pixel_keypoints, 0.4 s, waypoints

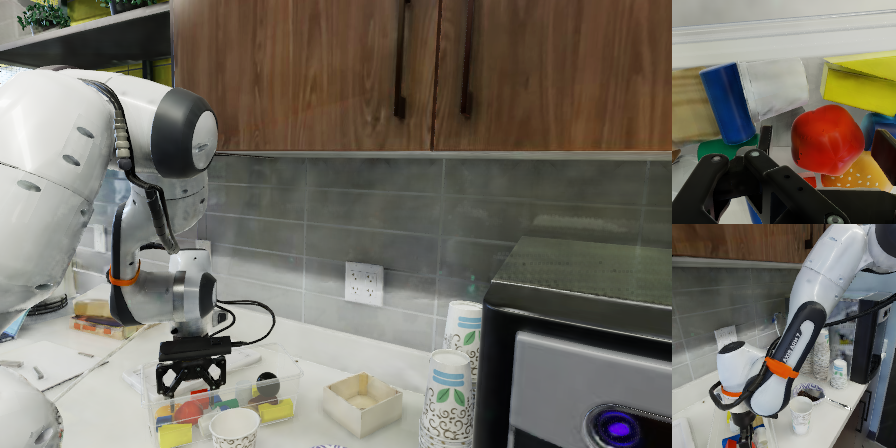R -312 397 885, -1 100 9, -94 2 -34, 76. Camera 559, 3 -99 -12

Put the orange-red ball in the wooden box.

R359693511380765511339775517
